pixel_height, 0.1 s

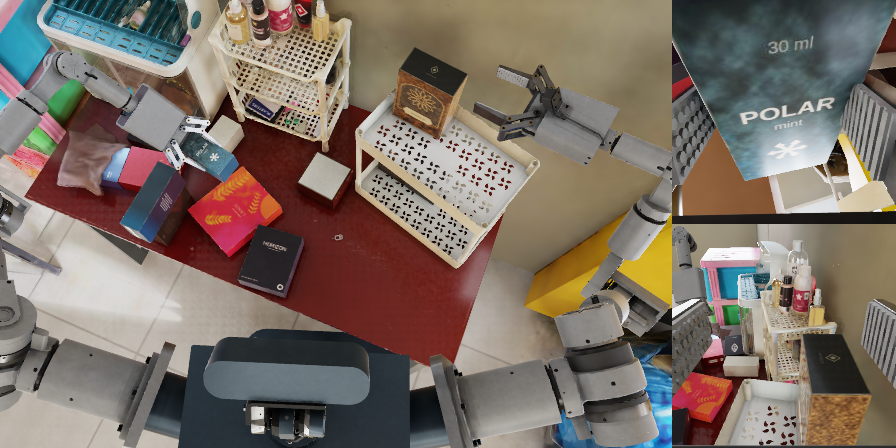R 258 779 514, -83 13 54, 54 -3 84, 74. L -283 1072 538, 57 81 -14, 54 -24 81, 54. Camera 1334, 0 94 33, 100 0 0

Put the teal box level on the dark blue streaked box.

R488090551499500500502 L148176260499508508459
